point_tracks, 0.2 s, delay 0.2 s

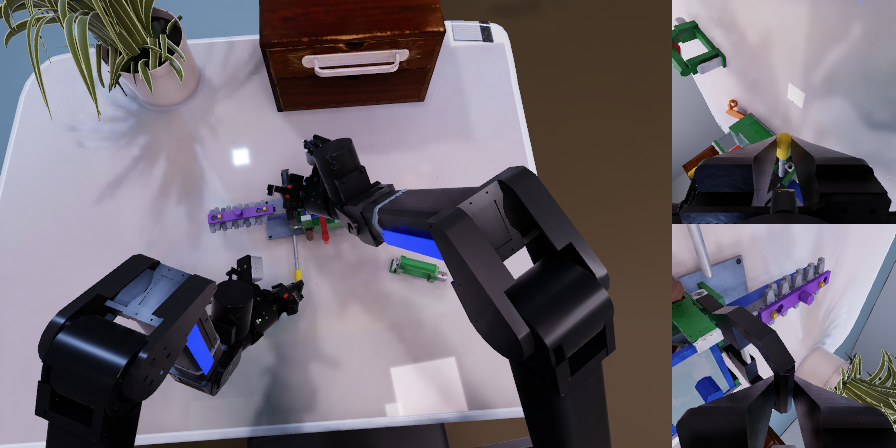R -92 -59 670, -68 -19 71, -71 -10 -70, 14. L -76 121 706, 54 -38 75, -69 32 65, 14. Camera 759, -2 -30 -95
0: (329.3, 201.1, 0.584)
1: (293.5, 193.3, 0.682)
2: (278.6, 190.3, 0.658)
10: (252.8, 321.8, 0.616)
11: (291.7, 287.9, 0.717)
12: (302.4, 284.3, 0.695)

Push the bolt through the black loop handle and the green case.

0: (329.2, 201.1, 0.584)
1: (290.4, 192.8, 0.677)
2: (281.7, 191.0, 0.663)
10: (261.8, 312.5, 0.644)
11: (299.6, 279.8, 0.741)
12: (305.8, 277.6, 0.728)
